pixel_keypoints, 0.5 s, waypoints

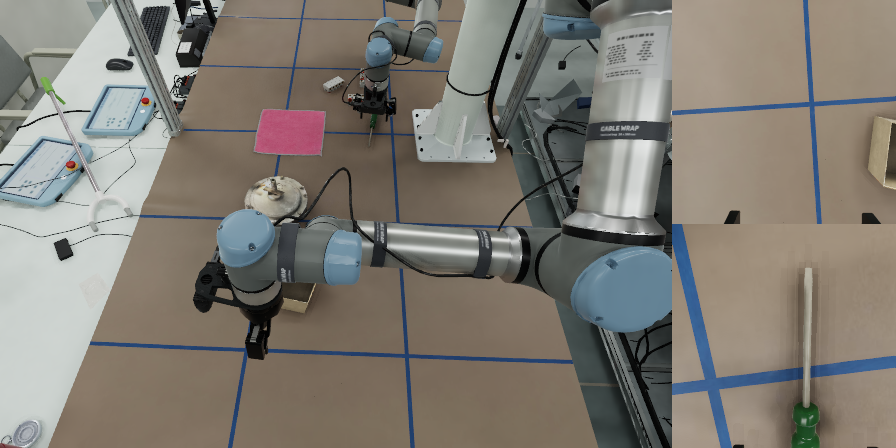R 139 -385 1472, 4 41 91, -98 -14 11, 88. L -131 202 778, -4 61 79, 12 -78 61, 88. Camera 1002, 0 -58 -81

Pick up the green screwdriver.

R538311506552347506523342506
